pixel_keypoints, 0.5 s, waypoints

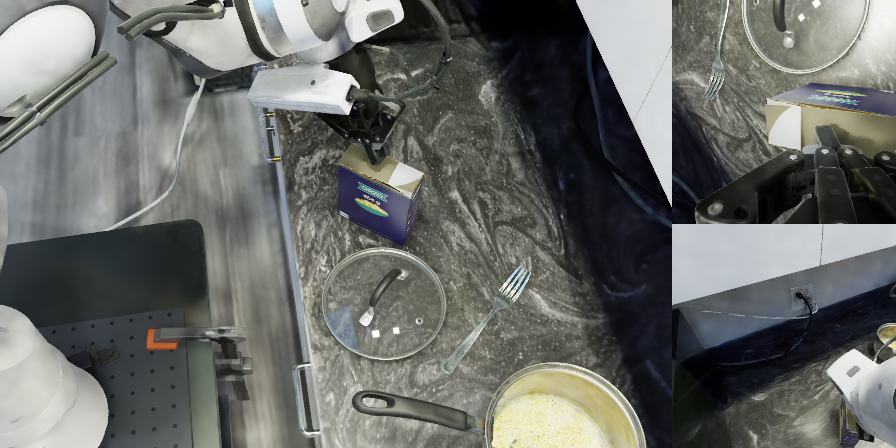R 52 -90 983, 34 70 63, -79 -15 60, 0. Camera 943, 0 -53 -85

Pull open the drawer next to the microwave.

R498276483547391478520388492
